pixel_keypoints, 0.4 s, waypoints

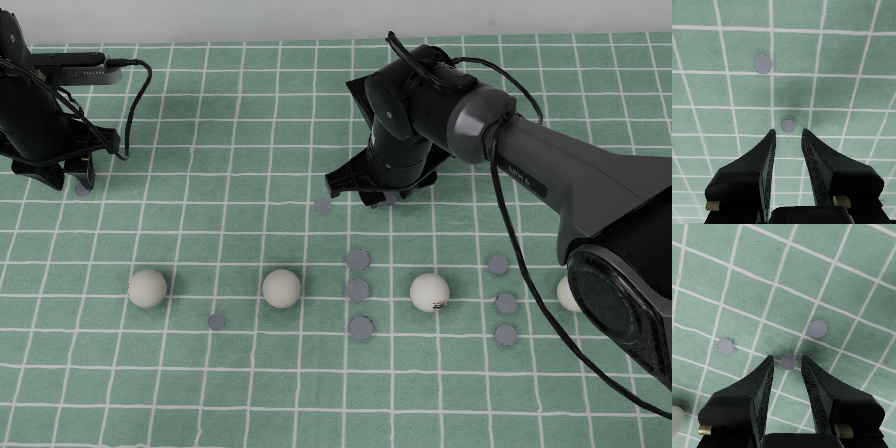R 59 -38 776, -2 34 94, 94 -31 13, 32. L -297 -53 785, 3 46 89, 100 -2 -3, 28. Camera 689, -4 -47 -88

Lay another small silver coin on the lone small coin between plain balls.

R563386509533468508573448507 L194335500258429500220430500
